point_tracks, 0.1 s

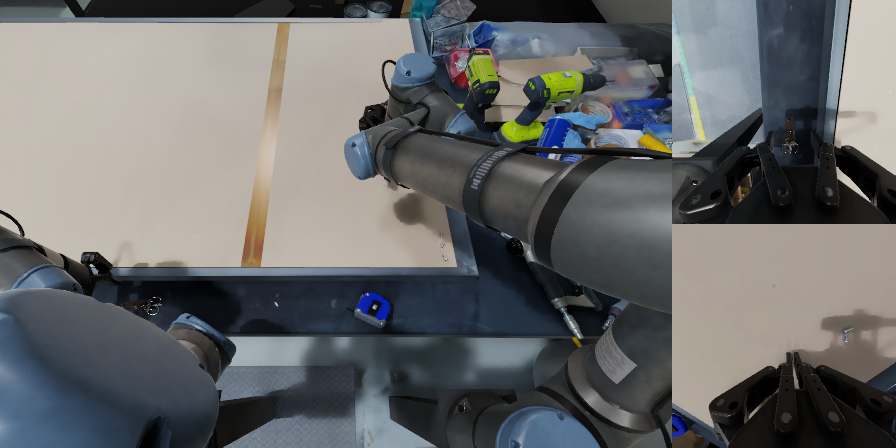R 142 -128 815, 0 47 88, 68 -65 35, 6. L -489 160 661, -1 46 89, -1 -89 46, 60. Camera 692, 1 -46 -89
0: (397.5, 144.3, 0.710)
1: (386.5, 178.9, 0.811)
2: (392.6, 173.1, 0.820)
10: (65.9, 281.6, 0.554)
11: (114.9, 280.1, 0.679)
12: (102.4, 317.2, 0.642)

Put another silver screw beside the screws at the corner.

0: (397.8, 144.0, 0.708)
1: (387.4, 178.0, 0.810)
2: (392.1, 173.6, 0.817)
10: (65.9, 281.6, 0.555)
11: (115.0, 280.1, 0.679)
12: (102.4, 317.2, 0.642)
